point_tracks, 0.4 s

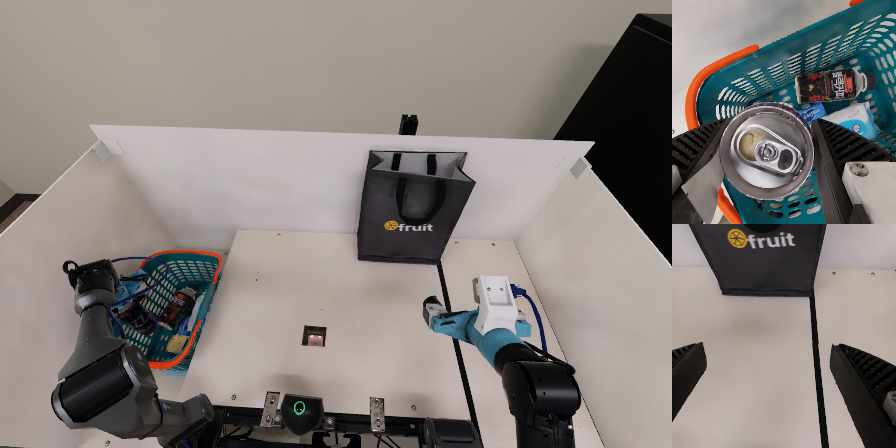R 255 165 589, 2 -15 99, 100 3 -2, 94. L -568 228 772, -34 50 80, 45 -66 60, 57. Camera 886, 1 -65 -76
0: (489.4, 334.8, 0.470)
1: (432.1, 302.9, 0.590)
2: (487.7, 304.7, 0.588)
10: (113.3, 294.9, 0.677)
11: (138.4, 296.6, 0.796)
12: (112.8, 320.5, 0.749)

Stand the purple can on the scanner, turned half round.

10: (122.8, 287.7, 0.619)
11: (154.3, 285.9, 0.742)
12: (125.1, 303.2, 0.711)
